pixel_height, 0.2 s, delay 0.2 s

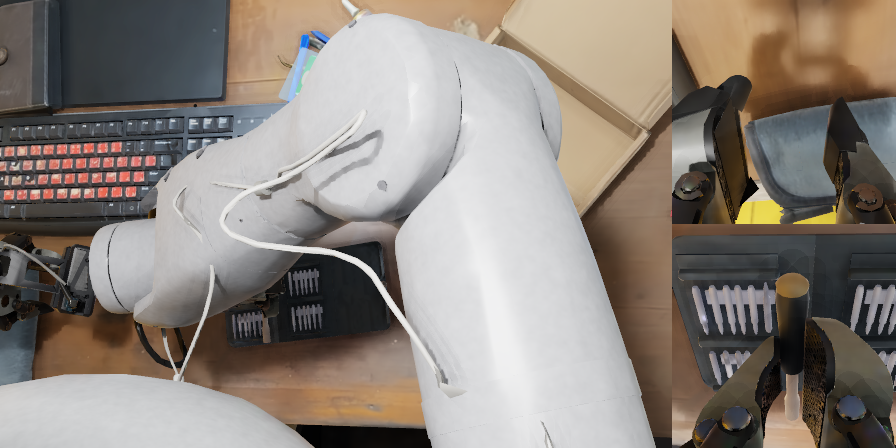R -282 825 80, 0 100 0, 99 0 11, 10. L -517 766 84, 0 100 0, -17 0 -99, 31. Camera 854, -22 96 18, 97 23 0

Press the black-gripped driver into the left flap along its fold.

R263292021500500500490 L045289088500500500501
